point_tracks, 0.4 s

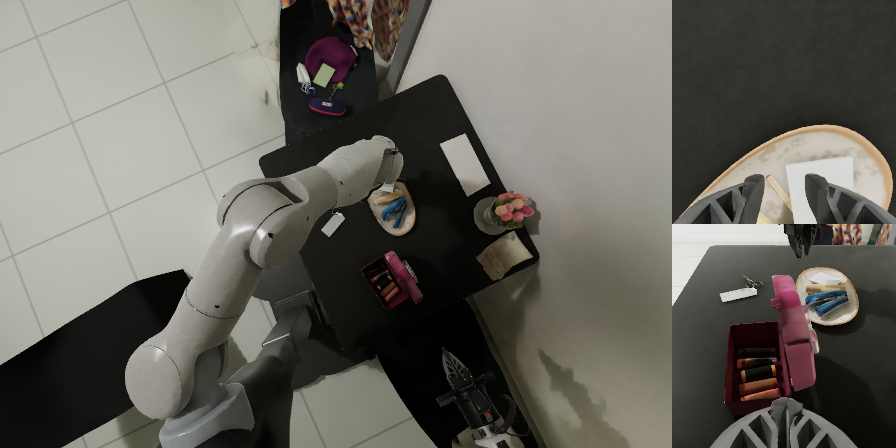R 277 330 715, -37 -75 55, 91 -42 4, 0. L 105 -126 868, 5 1 100, 36 -93 -1, 22. Camera 940, 1 -7 -100
0: (474.2, 404.6, 0.649)
1: (440.5, 354.7, 0.715)
2: (447.4, 351.2, 0.716)
10: (372.7, 176.3, 0.749)
11: (372.1, 177.0, 0.868)
12: (367.2, 189.7, 0.869)

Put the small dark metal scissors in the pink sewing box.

10: (352.0, 186.3, 0.747)
11: (353.8, 187.4, 0.868)
12: (347.7, 199.5, 0.866)
